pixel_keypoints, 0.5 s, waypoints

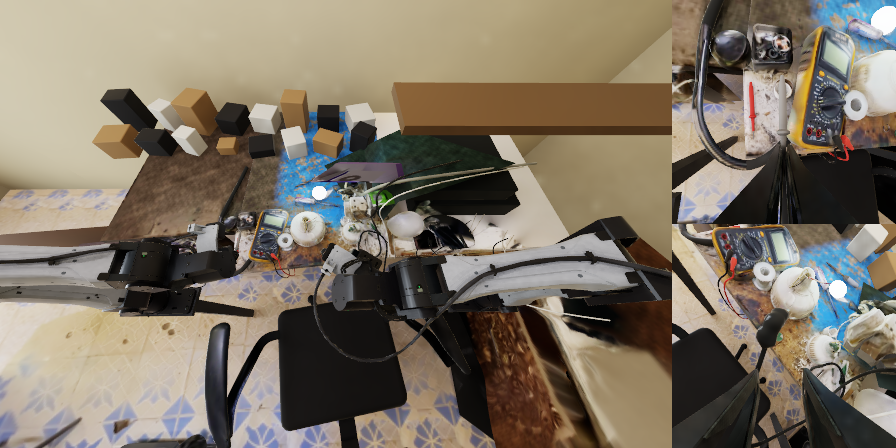R 22 103 511, -42 -12 90, 49 -87 11, 41. L -301 91 578, 10 -8 99, 98 -17 -11, 7. Camera 657, 1 -45 -89

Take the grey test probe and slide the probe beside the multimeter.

R545575597516568587534545596 L379562611404544593398546588
